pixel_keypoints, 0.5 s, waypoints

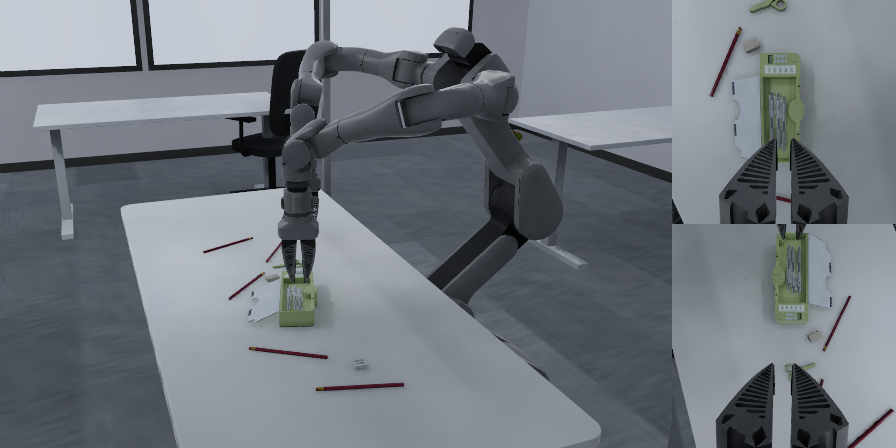R -95 16 2048, 0 98 21, -100 1 -4, 30. L -95 137 1786, 0 94 35, 100 -2 4, 23. Camera 850, 0 -94 -34

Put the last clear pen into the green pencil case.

R468449500478508500459508500 L468512466479580467458580466
